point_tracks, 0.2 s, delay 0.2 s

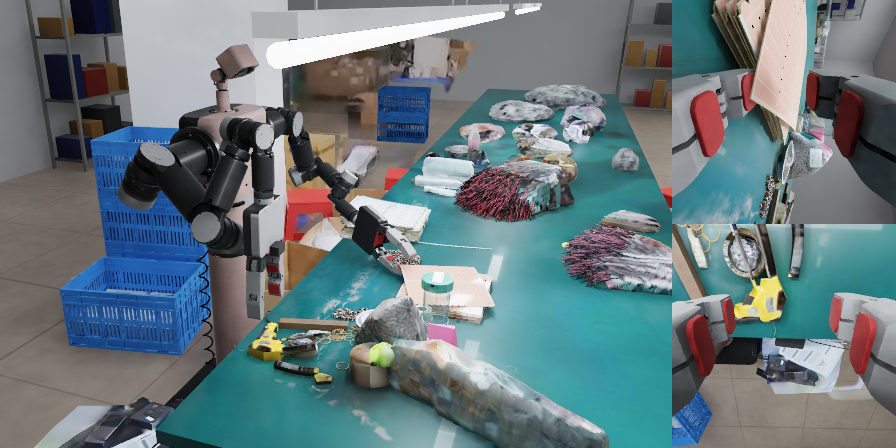R -171 194 1492, -2 93 36, -33 33 -89, 106. L 236 128 1985, 58 53 -62, 17 -82 -54, 56. Camera 859, 0 -94 -34
0: (265.2, 258.5, 1.449)
1: (276.9, 292.2, 1.548)
2: (254.8, 315.1, 1.436)
10: (385.1, 243.1, 2.059)
11: (410.9, 254.1, 1.964)
12: (405.5, 272.4, 2.005)

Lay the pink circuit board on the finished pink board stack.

0: (265.9, 258.3, 1.451)
1: (277.6, 292.0, 1.549)
2: (255.5, 314.8, 1.438)
10: (382.8, 242.1, 2.068)
11: (408.3, 253.2, 1.974)
12: (403.1, 270.9, 2.014)
